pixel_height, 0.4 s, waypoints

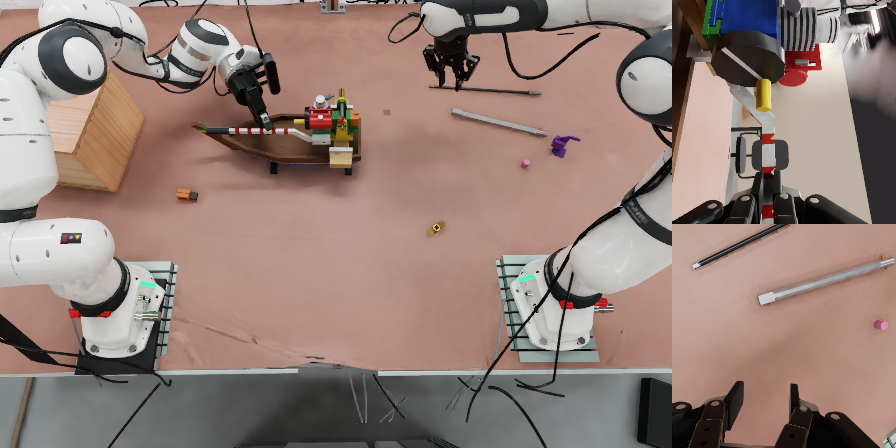R 290 828 717, 22 96 -16, 77 -27 -57, 43. L -168 849 599, 48 -2 -88, 1 -100 2, 12. Camera 1027, 0 93 37, 100 0 0

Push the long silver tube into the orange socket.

R461086164510534474501 L269128178500500500488
